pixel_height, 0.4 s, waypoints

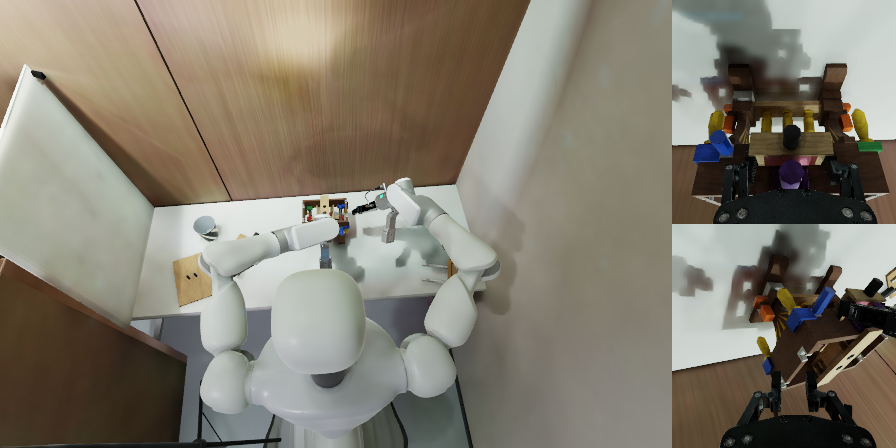R 55 1114 733, -57 79 25, -79 -44 -42, 23. L -69 1169 686, -2 87 49, -100 0 -3, 60. Camera 1298, -2 85 52, 100 3 0

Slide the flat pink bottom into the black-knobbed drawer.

R358212184500500500501 L325230130500500500459
